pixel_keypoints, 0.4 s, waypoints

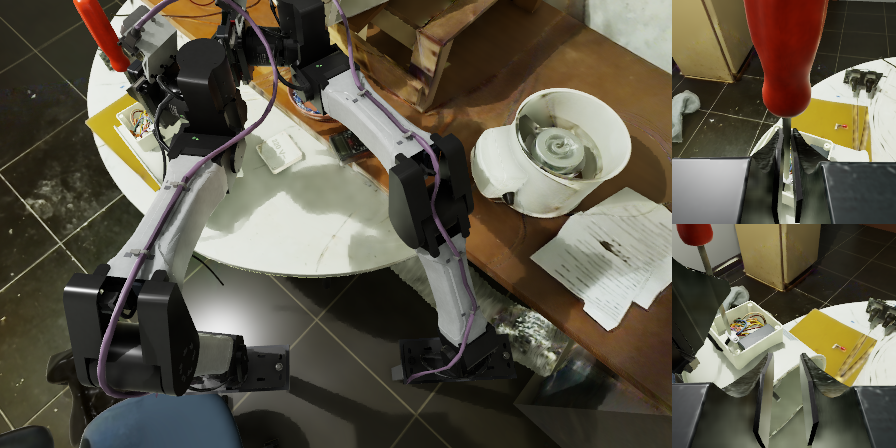R -223 -264 655, -100 -3 1, 3 -91 40, 21. L -310 -207 616, -89 -41 19, 46 -79 40, 5. Camera 798, 0 -38 -92

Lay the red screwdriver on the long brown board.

R437263500363277499367246502 L364339498305288496296301501
